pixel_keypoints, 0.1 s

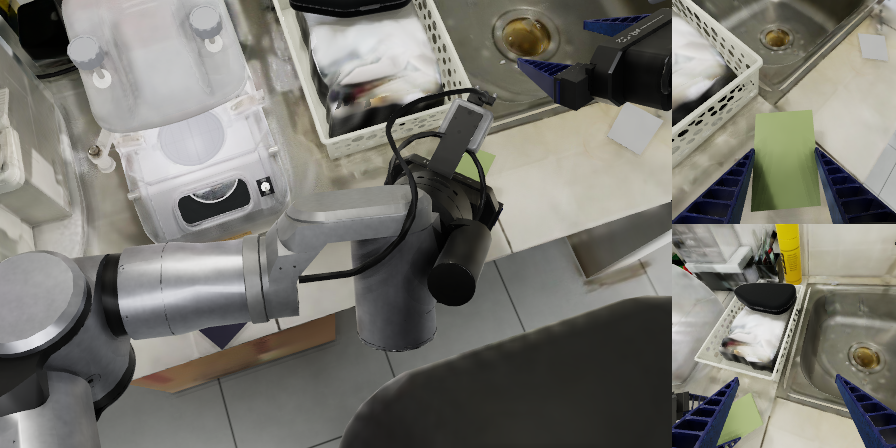R 232 -188 618, -54 -42 73, 81 -50 32, 99. L 146 -58 718, 38 -36 85, 88 43 -21, 61. Camera 724, 0 -32 -95

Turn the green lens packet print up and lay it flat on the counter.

R819325517671304466721270513 L568504474642440445580424471
